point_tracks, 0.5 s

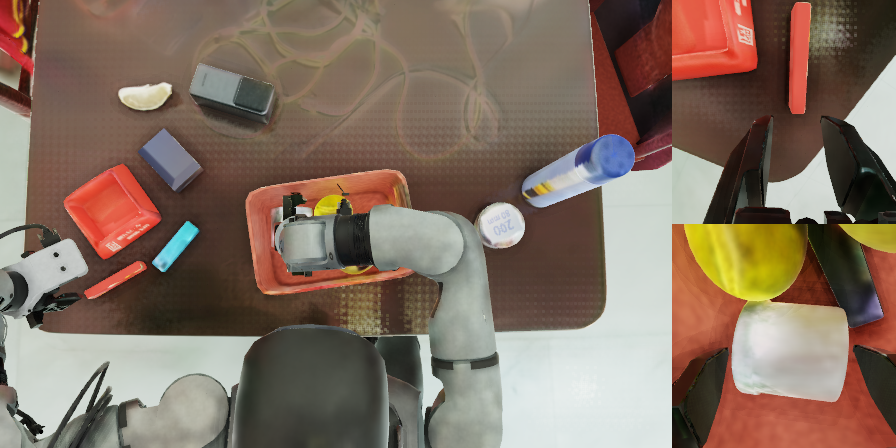R -65 8 802, -14 -12 98, -2 99 12, 81. L -379 90 753, 21 7 97, 50 85 -17, 30. Camera 849, 1 -12 -99
0: (299.2, 241.5, 0.684)
1: (293.5, 195.9, 0.796)
2: (293.0, 261.7, 0.808)
10: (1.5, 291.6, 0.636)
11: (78.5, 302.5, 0.749)
12: (64.0, 271.8, 0.757)

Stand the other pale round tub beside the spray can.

0: (299.7, 241.7, 0.686)
1: (294.0, 195.6, 0.797)
2: (293.5, 261.6, 0.811)
10: (0.6, 290.2, 0.634)
11: (78.6, 300.0, 0.747)
12: (64.1, 269.3, 0.755)
